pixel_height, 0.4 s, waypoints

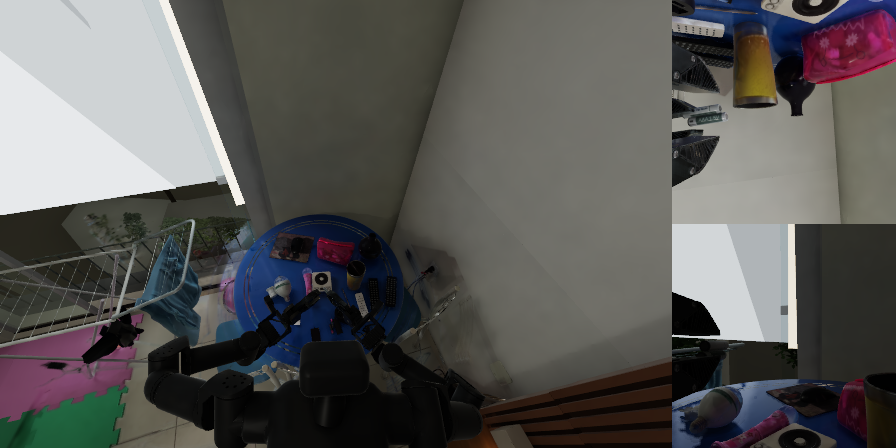R -1 1065 498, -68 9 73, 9 100 -5, 20. L -59 1063 499, 73 7 68, 9 -100 0, 41. Camera 1260, 2 76 65, 100 -2 0

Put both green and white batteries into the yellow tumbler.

R340284227491480450480 L299303208505508558520
